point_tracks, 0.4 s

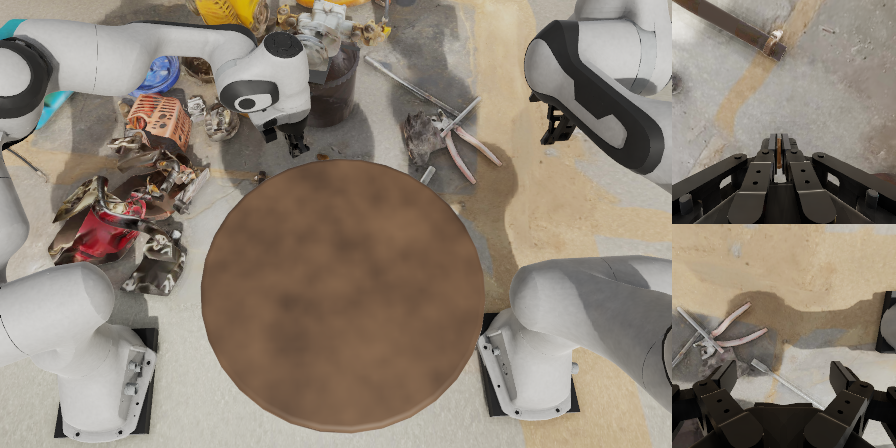R 368 -188 929, -1 40 91, 7 91 -40, 85. L -98 -175 1224, -1 45 89, -48 -79 39, 4. Camera 1093, 1 -42 -91
0: (569.1, 74.6, 0.820)
1: (534.7, 95.5, 0.950)
2: (548.0, 144.2, 0.908)
10: (290.9, 117.6, 1.117)
11: (292.2, 146.1, 1.229)
12: (296.7, 153.5, 1.220)

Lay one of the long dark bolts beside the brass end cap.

10: (296.6, 119.4, 1.136)
11: (297.6, 146.3, 1.248)
12: (301.3, 152.6, 1.241)
